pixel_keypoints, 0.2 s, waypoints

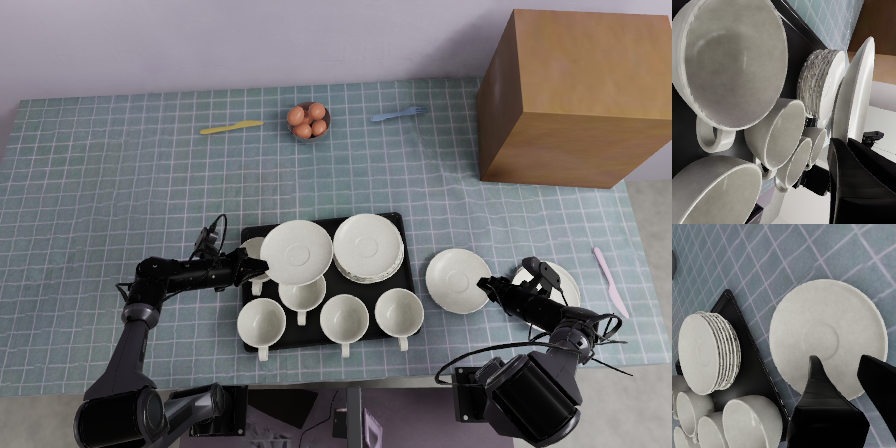R 330 137 952, -37 -19 91, 72 56 41, 32. L -155 89 917, 79 -4 61, 49 -56 -67, 4. Camera 1033, -2 -37 -93

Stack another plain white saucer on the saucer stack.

R697644517648601515661625516 L402538517459535509455541505
